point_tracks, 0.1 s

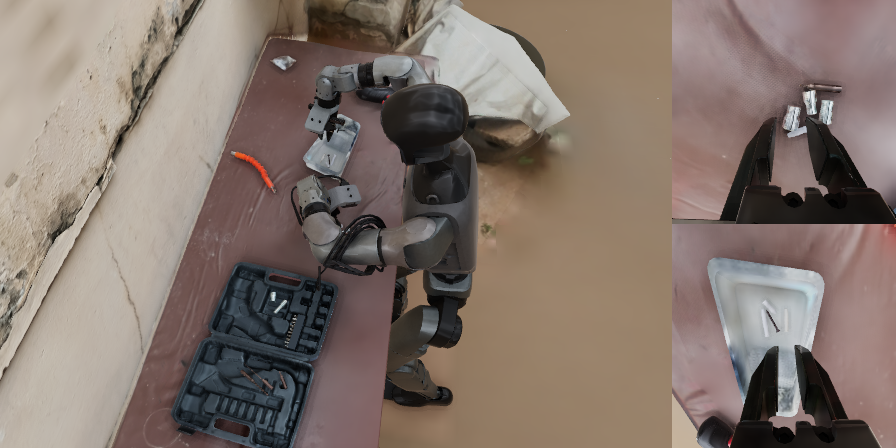R -29 -232 1422, -6 69 72, -92 -33 23, 14. L 0 0 1326, 34 45 83, 27 80 -54, 27. Camera 1119, 1 -56 -83
0: (327.5, 98.1, 1.335)
1: (331.0, 138.6, 1.418)
2: (319.5, 134.9, 1.426)
10: (318.4, 200.7, 1.227)
11: (338.5, 231.8, 1.314)
12: (333.5, 216.7, 1.339)

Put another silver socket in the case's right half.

0: (327.5, 98.2, 1.335)
1: (330.9, 138.6, 1.418)
2: (319.6, 135.1, 1.426)
10: (318.6, 203.0, 1.233)
11: (338.2, 234.0, 1.319)
12: (333.5, 219.2, 1.344)
